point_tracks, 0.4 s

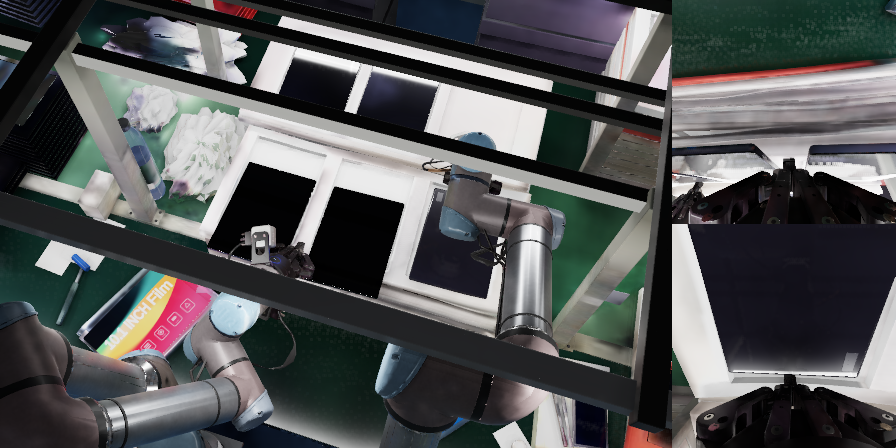R 309 -76 1527, 17 18 97, -95 -22 21, 1. L -79 51 1428, 33 -34 88, -91 -37 19, 1. Camera 1493, 0 -46 -89
0: (472.9, 177.4, 1.411)
1: (476.0, 191.5, 1.525)
2: (467.0, 189.6, 1.529)
10: (275.9, 270.9, 1.322)
11: (294.5, 246.3, 1.430)
12: (303.2, 250.0, 1.426)

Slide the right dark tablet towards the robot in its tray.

0: (472.2, 178.6, 1.402)
1: (473.8, 199.1, 1.513)
2: (465.0, 197.2, 1.517)
10: (275.8, 271.5, 1.324)
11: (294.3, 247.3, 1.432)
12: (302.7, 250.9, 1.428)
